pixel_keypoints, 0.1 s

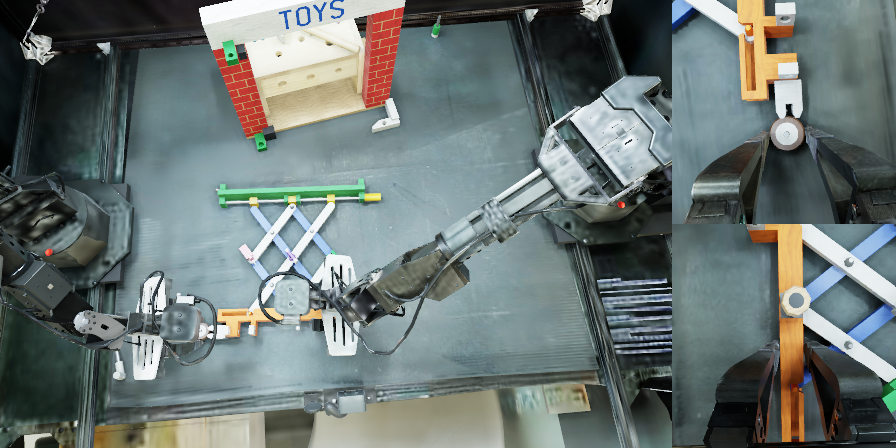R -37 151 790, -49 29 82, -2 -95 32, 19. L -235 182 790, 50 27 82, 2 95 -32, 29. Camera 818, -1 -32 -95

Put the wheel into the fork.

R515616500479646502478618499 L312651496370679497372644494
